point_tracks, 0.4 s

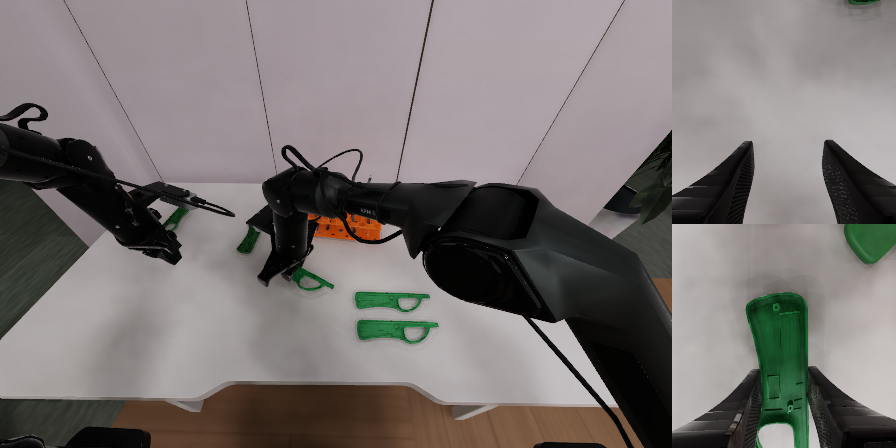R -95 96 524, -12 66 74, 51 -60 62, 31. L -341 59 489, 5 63 78, 92 28 -28, 44. Camera 479, 1 -71 -70
0: (290.9, 233.3, 0.436)
1: (284.3, 277.5, 0.509)
2: (299.0, 260.6, 0.540)
10: (121.4, 213.8, 0.395)
11: (177.0, 258.5, 0.480)
12: (153.8, 248.5, 0.498)

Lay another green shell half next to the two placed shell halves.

0: (289.8, 229.4, 0.429)
1: (284.2, 273.1, 0.505)
2: (296.8, 258.8, 0.531)
10: (121.4, 213.8, 0.395)
11: (177.2, 258.6, 0.480)
12: (153.7, 248.5, 0.498)
